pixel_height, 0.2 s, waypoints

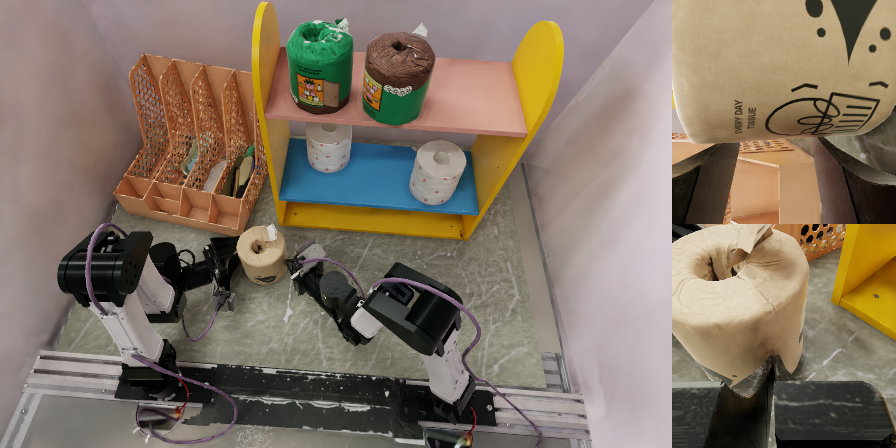R -95 868 418, -68 8 73, 73 4 68, 0. L -213 873 454, 89 16 44, -7 97 -21, 55. Camera 933, 2 85 52, 100 -2 0

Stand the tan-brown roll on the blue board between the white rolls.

R278262085500493504500 L247256060493512496499
